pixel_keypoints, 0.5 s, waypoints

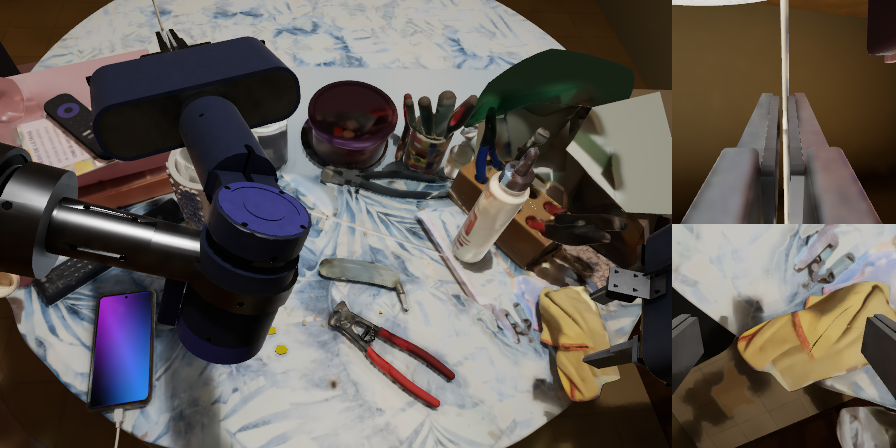R 298 115 507, -20 46 86, 37 -78 51, 72. L -174 -188 469, -42 -60 68, -91 32 -28, 3. Camera 618, 8 -52 -85

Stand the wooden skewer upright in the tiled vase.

R855600500760708502766604498 L378410655346336632361331628
